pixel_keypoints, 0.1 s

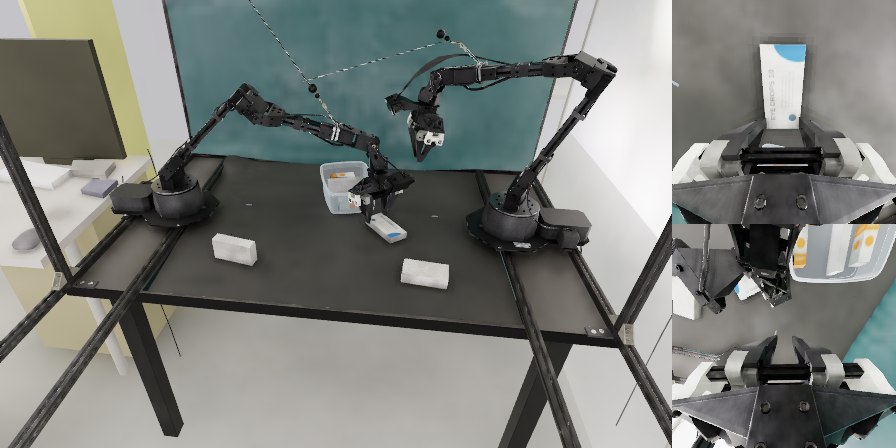R 222 -187 1151, -16 84 52, -16 -55 82, 21. L 114 -19 1188, 8 90 42, -85 28 -44, 48. Camera 665, 0 -83 -55

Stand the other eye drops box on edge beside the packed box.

R589332499579401498576394493 L532413479533476492539472475
